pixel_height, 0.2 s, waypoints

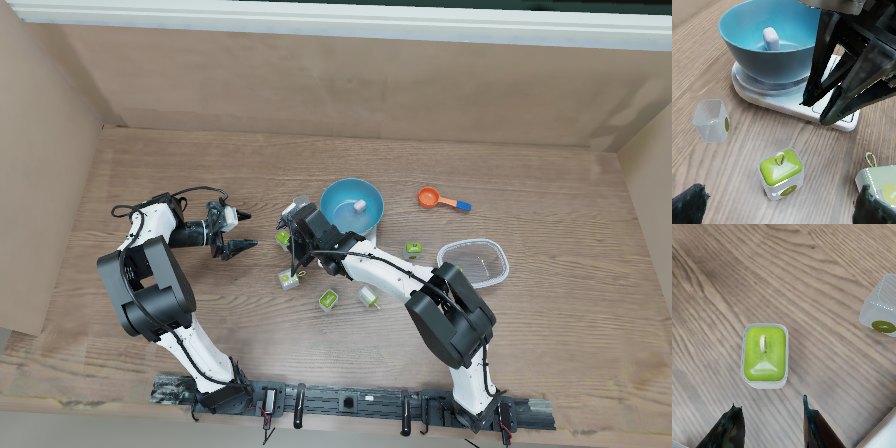R -102 826 387, -51 72 46, 67 0 74, 25. L -211 782 387, 86 42 28, 30 3 -95, 66. Camera 928, 0 89 46, 100 0 0

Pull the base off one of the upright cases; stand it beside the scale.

R296238101500499500501 L250229150502500498501
